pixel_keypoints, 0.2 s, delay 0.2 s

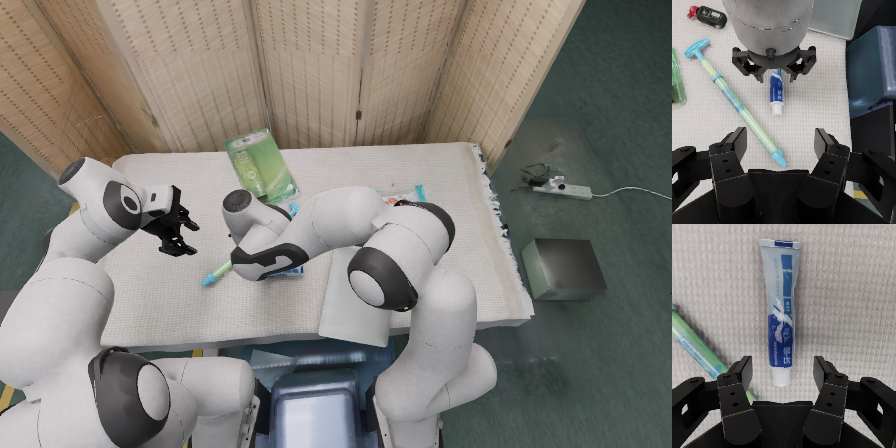R -235 110 1179, -2 50 86, 13 86 -50, 55. L -370 38 1001, 40 43 81, 10 86 -50, 60. Camera 1198, 2 -50 -86

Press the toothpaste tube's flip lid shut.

R417526502422536504423573500 L322492500356541502359504498
